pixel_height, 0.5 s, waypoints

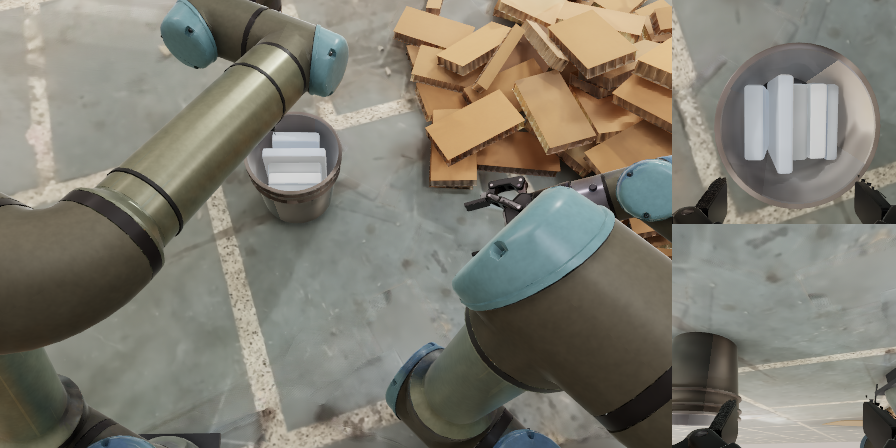R 223 815 387, -84 54 -1, 1 0 -100, 87. L -118 754 596, 0 100 -6, 1 -6 -100, 88. Camera 1017, 0 90 44, 100 0 0

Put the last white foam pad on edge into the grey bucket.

done
